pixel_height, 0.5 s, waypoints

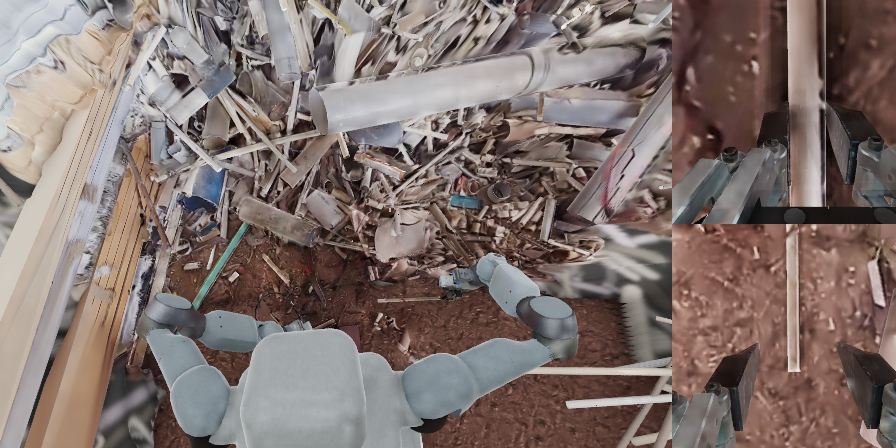R 386 1407 338, -34 94 -2, -5 0 100, 50. L -140 1506 188, 31 94 15, 44 0 -90, 22. Camera 1522, -1 91 41, 100 1 0

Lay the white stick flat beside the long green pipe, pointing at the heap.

R440292115500500500501 L299333062500488500478
